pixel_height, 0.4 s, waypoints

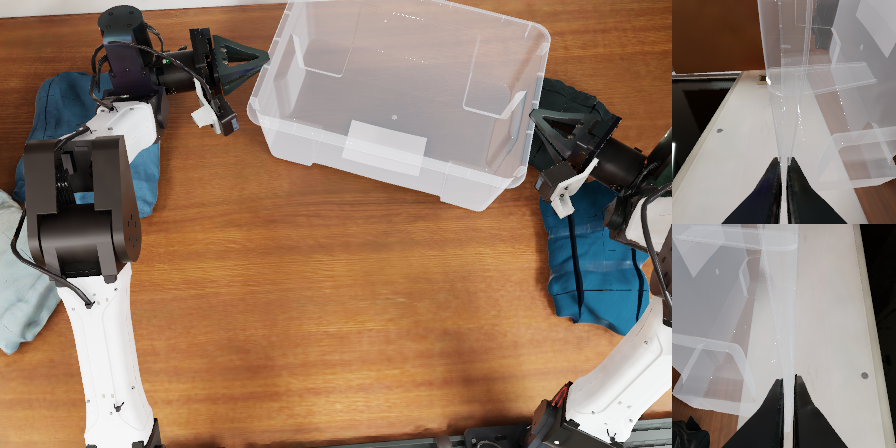R 289 740 455, -77 7 63, -6 -100 3, 6. L -97 737 548, 98 3 22, -3 100 1, 5. Camera 876, 1 93 37, 100 -1 0

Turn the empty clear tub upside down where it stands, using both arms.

R544093192485488516494 L270046196477506494495
